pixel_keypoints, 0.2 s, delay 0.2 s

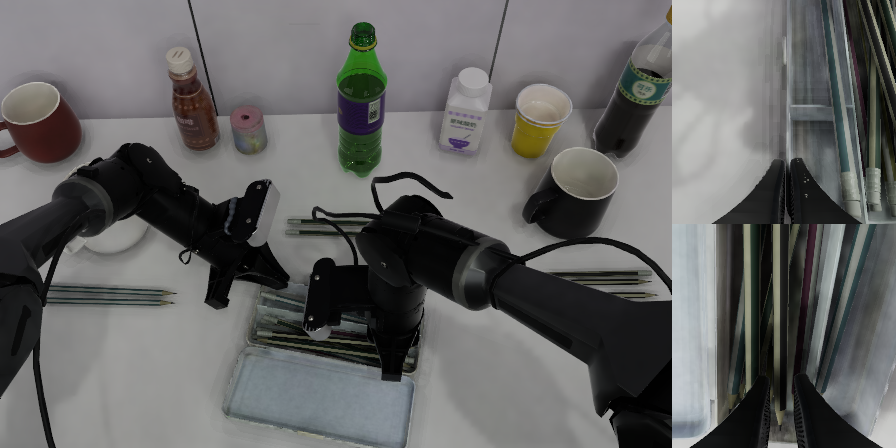R 62 131 723, 2 55 83, 9 -83 55, 11. L -72 67 774, 66 53 54, -20 81 -55, 2. Camera 713, -1 -55 -84

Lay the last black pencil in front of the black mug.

R558603511553690511553659507 L367505500440591502444572498
